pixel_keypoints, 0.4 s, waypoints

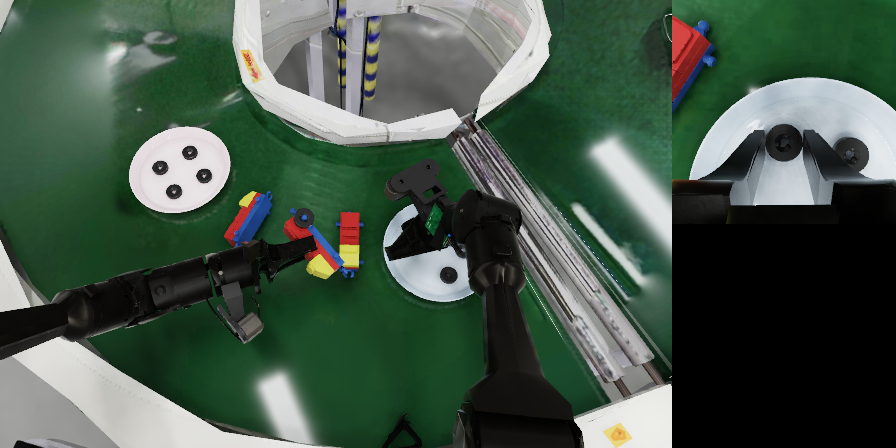R 129 13 788, -20 8 98, 86 -47 21, 27. L -35 33 670, 93 -26 26, 19 -29 -94, 31. Camera 748, -1 -43 -90

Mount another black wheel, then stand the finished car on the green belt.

R607493400565506417575495411 L391571500476532522474537479
